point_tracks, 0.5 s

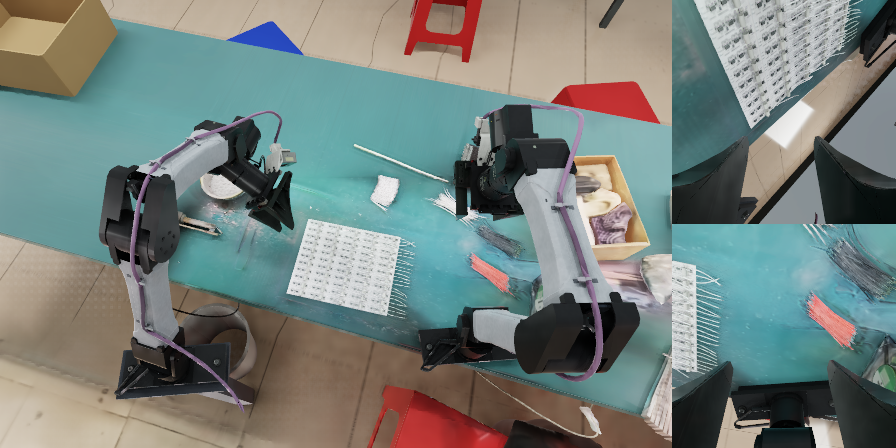R 280 -22 803, 1 14 99, 100 1 -1, 71. L -115 -1 897, 69 55 47, 63 -13 -77, 48. Camera 902, -1 -46 -89
0: (500.5, 201.3, 0.684)
1: (453.7, 212.9, 0.804)
2: (499.9, 213.3, 0.803)
10: (240.8, 191.7, 0.840)
11: (292.6, 221.3, 0.871)
12: (276.4, 225.3, 0.923)

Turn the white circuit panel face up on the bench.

done
